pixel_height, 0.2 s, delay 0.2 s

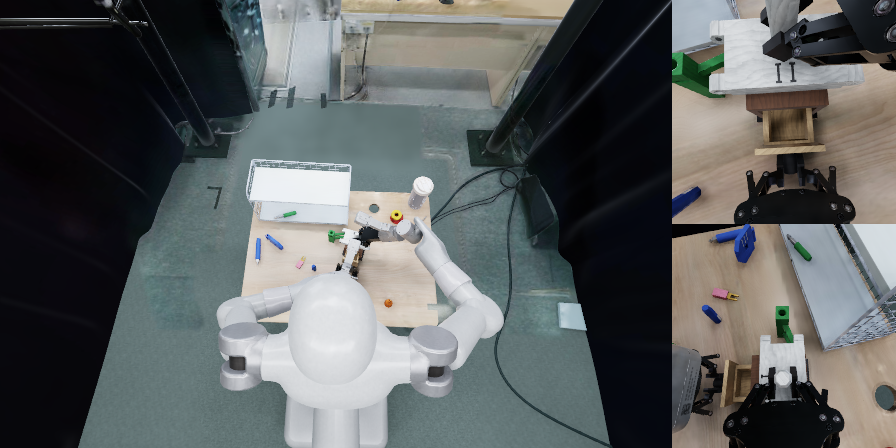R 75 1284 476, -68 70 20, 27 -1 96, 17. L 43 1368 372, 14 86 49, 96 1 -29, 15. Camera 1415, -1 92 38, 100 1 0

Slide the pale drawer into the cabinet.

R357237129499500500483 L350264048500500500485
